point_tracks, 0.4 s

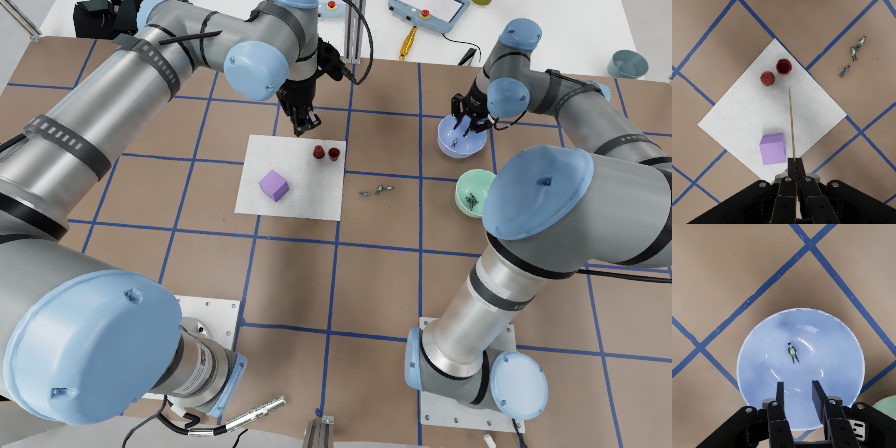R 378 -285 936, -1 34 94, 71 66 -23, 31. L -86 -219 730, -8 39 92, 66 71 -25, 2. Camera 883, 1 -33 -94
0: (480.0, 100.2, 0.823)
1: (455.4, 123.8, 0.942)
2: (469.0, 133.9, 0.930)
10: (297.1, 90.0, 0.619)
11: (302.1, 133.2, 0.727)
12: (296.1, 127.1, 0.732)

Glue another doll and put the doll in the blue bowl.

0: (480.3, 97.3, 0.809)
1: (455.6, 121.4, 0.928)
2: (468.5, 132.0, 0.916)
10: (297.1, 90.0, 0.619)
11: (301.8, 132.9, 0.727)
12: (296.5, 127.4, 0.732)
